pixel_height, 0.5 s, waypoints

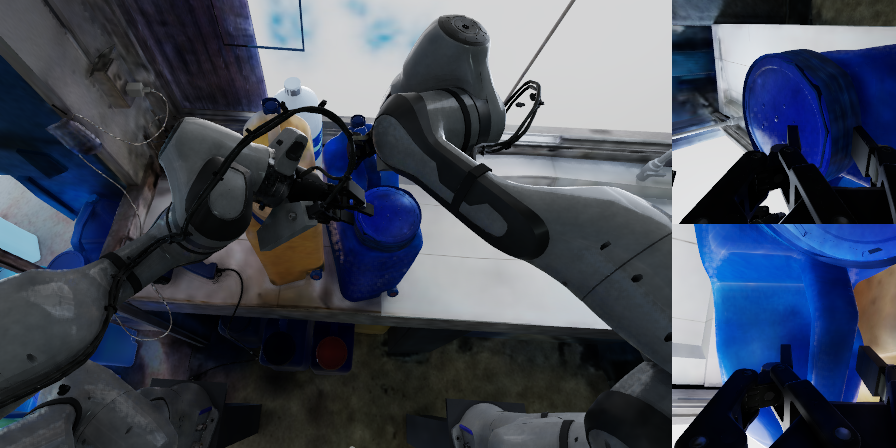R 73 627 443, -26 96 8, -96 -25 -16, 57. L 48 603 311, 79 62 -2, -62 79 2, 46. Camera 1034, 1 90 44, 100 -1 0

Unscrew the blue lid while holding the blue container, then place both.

R370165408502500499460 L358214432499499500460
